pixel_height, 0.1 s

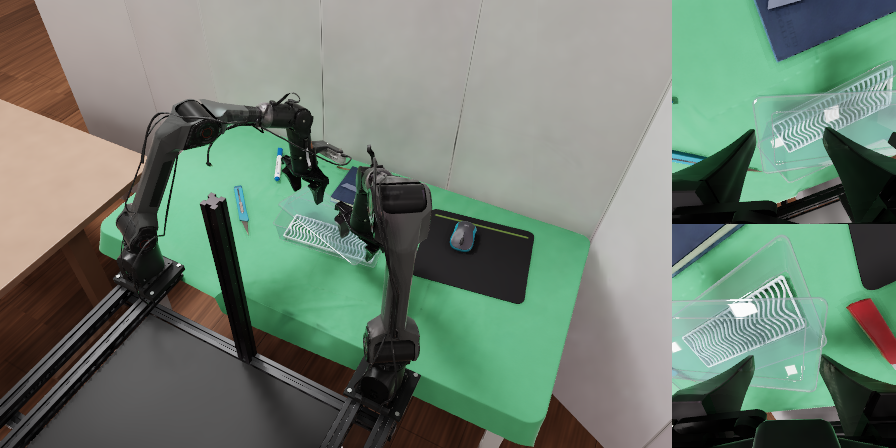R 52 974 871, -11 99 8, 67 13 -73, 81. L -73 964 1046, 9 99 -11, 69 -14 -71, 80. Camera 1054, 0 72 69, 100 0 0

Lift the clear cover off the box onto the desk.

R353243099503490500498 L301200099499491499499
